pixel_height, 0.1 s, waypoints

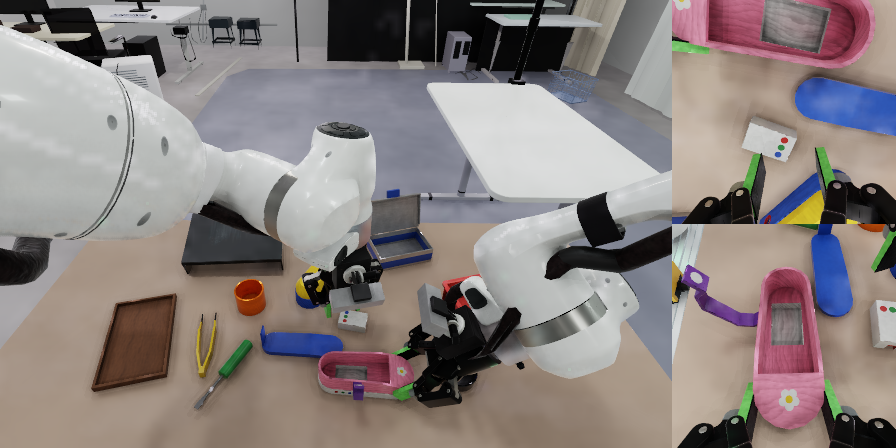R 111 576 334, -72 70 4, 4 -1 100, 59. L 17 541 450, 1 100 1, -96 1 -28, 51. Camera 599, 1 61 79, 100 -1 0

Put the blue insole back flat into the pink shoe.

R399375023500500500460 L321305074499418500473
